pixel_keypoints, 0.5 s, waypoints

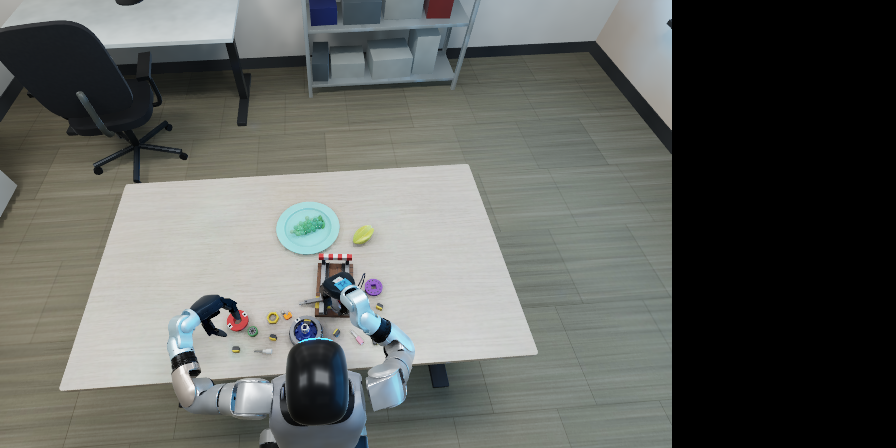R -4 246 1091, -33 85 41, -69 -51 51, 33, tips -55 61 113, -52 101 120, -62 49 36. L -311 298 1093, 51 71 49, 51 -71 49, 46, tips 4 54 125, 5 109 132, 42 42 54. Camera 1215, -1 -56 -83

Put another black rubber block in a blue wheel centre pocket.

R555604484537655492528628501t500500500i500499500 L368614500404635502387667498t500500500i500500500
